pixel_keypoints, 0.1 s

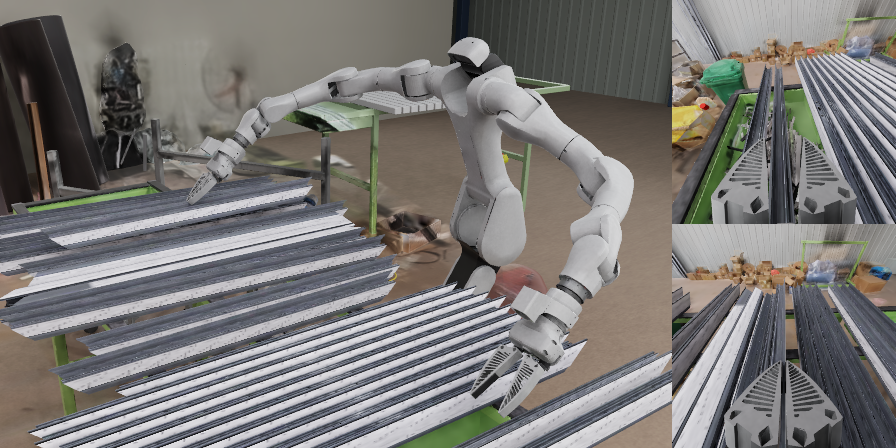R -475 -80 2248, -61 78 -14, -54 -28 79, 4. L 283 320 1247, -63 75 -17, -51 -24 82, 63. Camera 955, 0 -94 -34

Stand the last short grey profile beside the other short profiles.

R379418498356460500354458497 L692684500637745502671778498
